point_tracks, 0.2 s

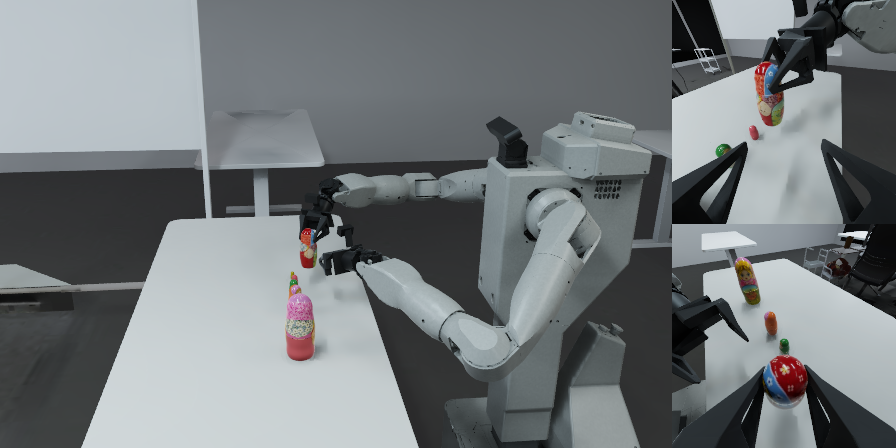R -87 43 2069, -33 72 -61, -93 -13 35, 45. L -6 103 2004, -50 -4 86, 86 -17 49, 88. Base. Camera 911, 0 -94 -34
0: (321.2, 210.5, 2.142)
1: (317.7, 239.3, 2.057)
2: (298.7, 236.5, 2.080)
10: (354.9, 261.6, 1.900)
11: (349.2, 254.4, 2.030)
12: (318.5, 261.5, 1.978)
base: (0.000, 0.000, 0.000)

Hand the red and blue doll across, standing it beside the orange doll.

0: (326.3, 210.7, 2.134)
1: (321.5, 239.4, 2.052)
2: (305.4, 237.0, 2.071)
10: (354.9, 261.6, 1.900)
11: (349.4, 254.4, 2.030)
12: (318.4, 261.6, 1.978)
